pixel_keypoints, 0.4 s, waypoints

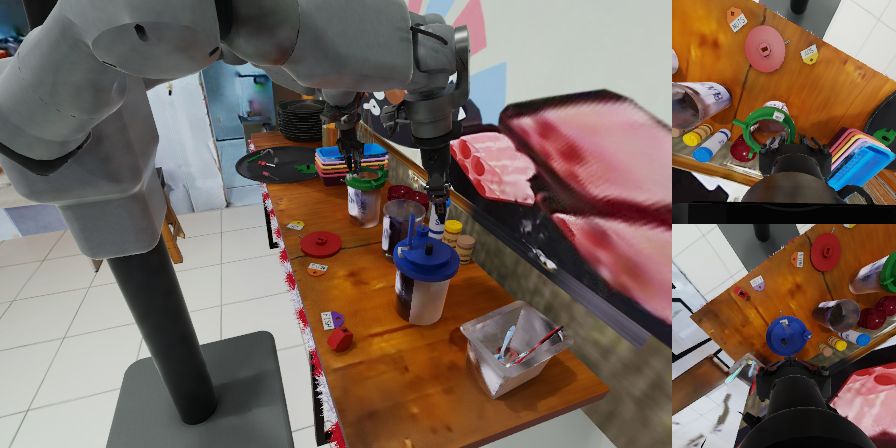R 208 -7 651, 26 78 57, 24 -62 74, 0. L 59 -173 1083, 16 70 69, -67 -43 60, 31. Camera 590, -1 -85 -53

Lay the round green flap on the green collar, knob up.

R600415500 L512363484511408488524417483
